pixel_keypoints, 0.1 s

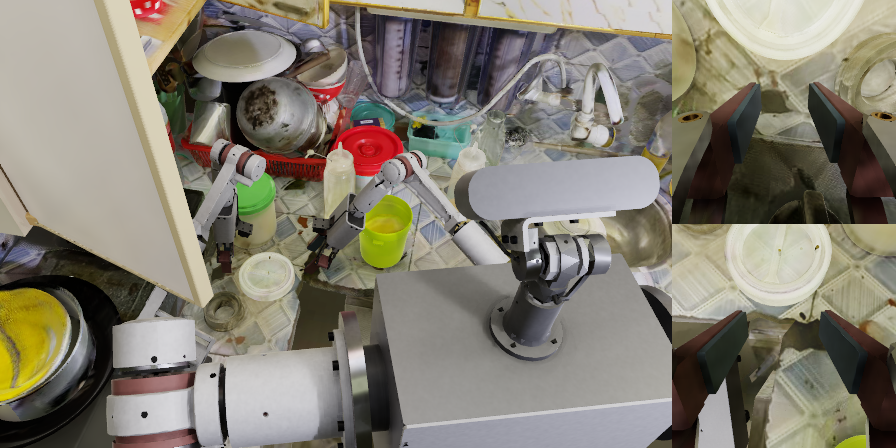R -54 76 1266, -50 54 68, 8 -75 66, 54. L -240 80 1275, -10 67 74, 1 74 -67, 35. Camera 1077, 0 -66 -75

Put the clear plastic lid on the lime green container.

R503508500474573498477530502 L390500499390570498393538501
